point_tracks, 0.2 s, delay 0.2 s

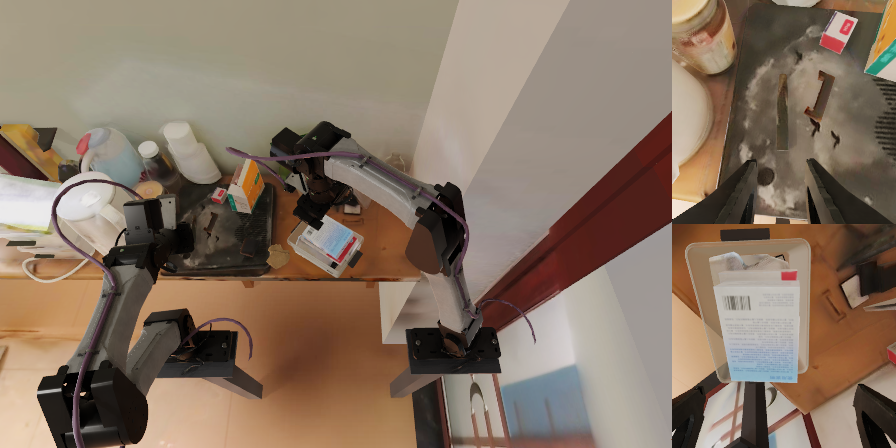R -23 -33 849, 5 38 92, 58 -77 28, 83. L -375 21 883, -10 -18 98, 99 -12 8, 25. Camera 922, 1 -50 -87
0: (321.4, 184.9, 0.738)
1: (312.8, 226.9, 0.834)
2: (339.0, 193.0, 0.863)
10: (161.0, 244.4, 0.765)
11: (188.8, 231.5, 0.885)
12: (169.3, 233.9, 0.881)

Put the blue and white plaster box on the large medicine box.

done
